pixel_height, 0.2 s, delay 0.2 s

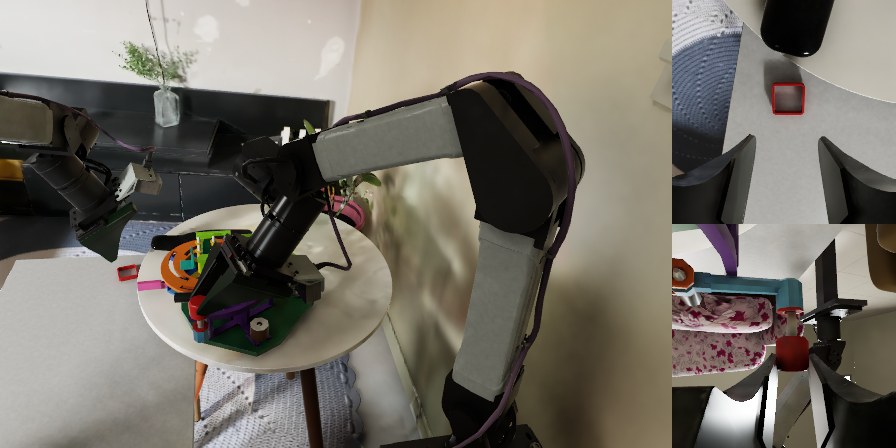R -123 438 458, -49 82 -29, 49 -2 -87, 24. L -345 535 683, 44 87 23, 44 1 -90, 51. Camera 560, 6 55 83, 99 -11 0

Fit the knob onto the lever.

R207306114500500500476 L112245025500500500501
